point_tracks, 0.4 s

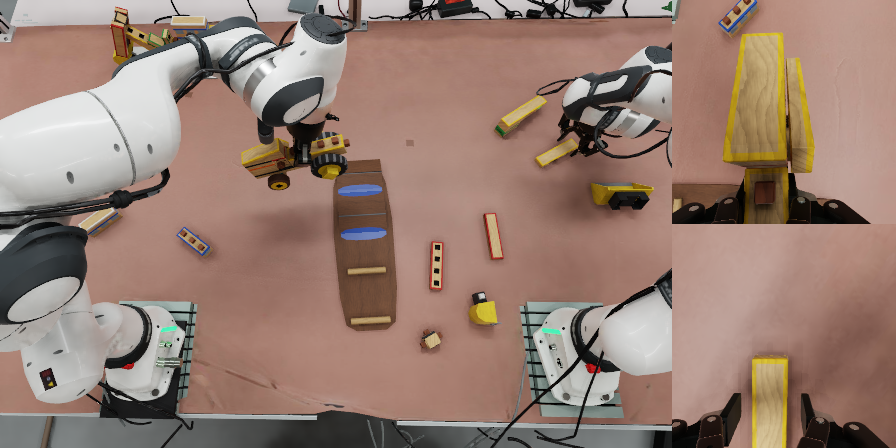R 655 -221 1136, 1 32 95, 48 83 -29, 53. L -85 -151 904, -20 39 90, -10 -92 37, 32. Camera 1057, -3 -31 -95
0: (593.0, 121.8, 1.023)
1: (559.6, 135.9, 1.147)
2: (576.5, 155.8, 1.126)
10: (304.9, 124.3, 0.796)
11: (297.3, 146.8, 0.914)
12: (298.9, 166.9, 0.894)

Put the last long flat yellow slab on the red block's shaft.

0: (590.4, 124.4, 1.037)
1: (558.1, 137.4, 1.162)
2: (574.5, 157.2, 1.141)
10: (304.7, 124.4, 0.796)
11: (297.7, 153.1, 0.908)
12: (298.3, 160.7, 0.900)
